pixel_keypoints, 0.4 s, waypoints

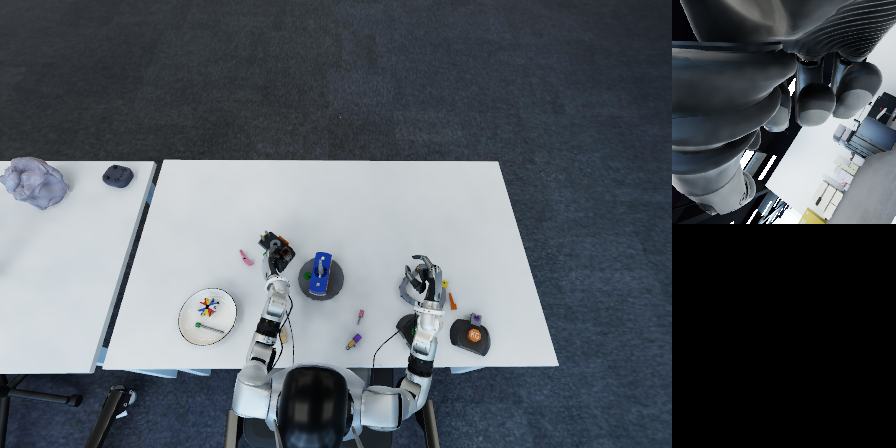R 202 105 913, -80 -60 9, 58 -80 -16, 24, tips -40 75 129, -38 113 129, -32 75 77, -47 78 73, -57 81 60. L -166 93 1109, 61 -52 60, -77 -56 31, 26, tips 13 77 131, 11 116 130, 14 81 76, 29 84 75, 42 84 66. Camera 1121, 2 -48 -88

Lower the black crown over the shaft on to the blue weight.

R611600500568569501580547499t500501500i500499500 L422544431460529411462537414t500500500
